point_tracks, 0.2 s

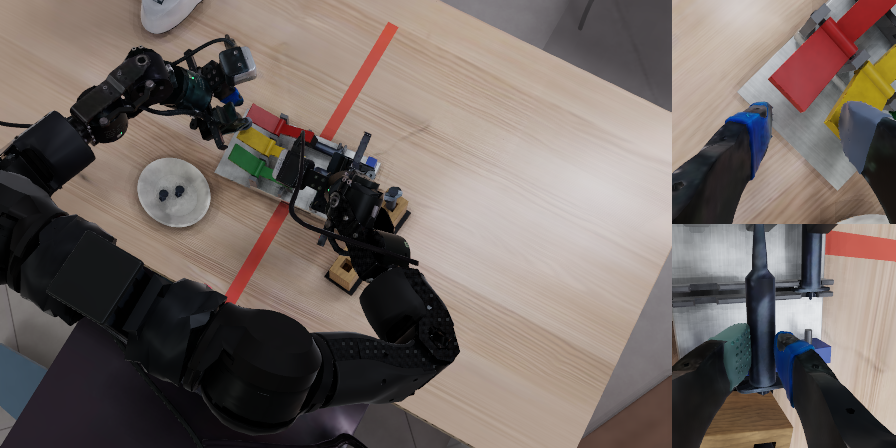R -1 -63 1350, -13 -20 97, 40 -91 -13, 13. L -138 -163 1383, 55 14 82, 35 86 -38, 33. Camera 1370, 0 -26 -96
0: (347.2, 194.1, 1.234)
1: (331.0, 190.6, 1.353)
2: (340.2, 169.4, 1.348)
10: (186.3, 92.5, 1.284)
11: (247.6, 127.8, 1.373)
12: (236.4, 98.5, 1.392)

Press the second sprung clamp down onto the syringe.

0: (347.4, 194.1, 1.234)
1: (333.0, 186.3, 1.352)
2: (338.5, 173.6, 1.349)
10: (185.9, 102.7, 1.318)
11: (244.8, 137.8, 1.408)
12: (233.4, 108.4, 1.428)
